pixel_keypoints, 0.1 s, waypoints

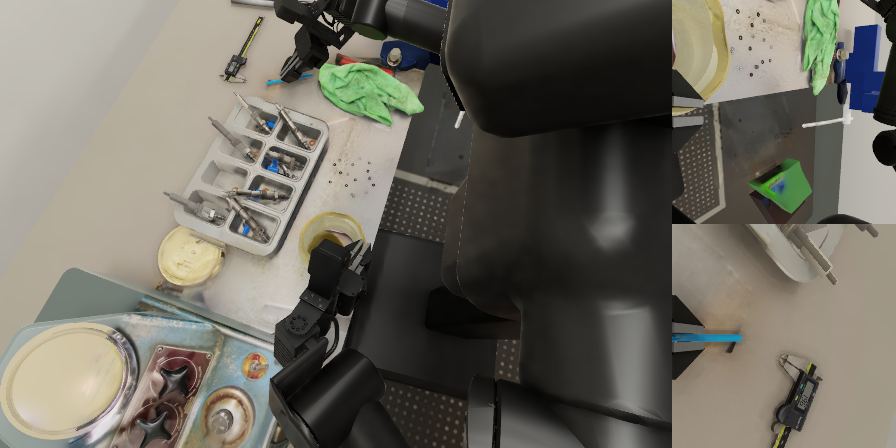R -122 -375 841, -67 38 64, -22 -92 31, 6. L 46 49 604, 47 -54 70, 87 41 -27, 7. Camera 701, 0 -32 -95

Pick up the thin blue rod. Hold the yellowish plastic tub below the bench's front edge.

R481204453451265458449256456 L523628459558559466548551463
